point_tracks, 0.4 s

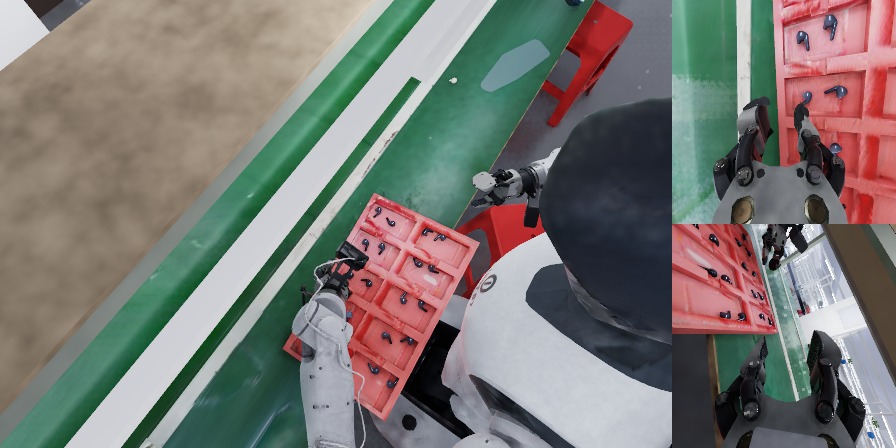R 356 -74 1003, -95 29 -10, -15 -72 -68, 57. L 2 122 989, 12 -34 93, 82 56 10, 31. Camera 1044, 0 -37 -93
0: (518.3, 182.1, 1.015)
1: (474.2, 206.4, 1.029)
2: (477.1, 183.1, 0.977)
10: (330.2, 296.9, 0.877)
11: (345.0, 278.1, 0.991)
12: (328.2, 266.7, 0.986)

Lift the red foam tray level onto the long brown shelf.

0: (521.0, 186.8, 1.026)
1: (478.0, 211.9, 1.041)
2: (481.3, 191.2, 0.986)
10: (336.2, 316.7, 0.859)
11: (347.4, 288.5, 0.971)
12: (330.7, 277.2, 0.957)
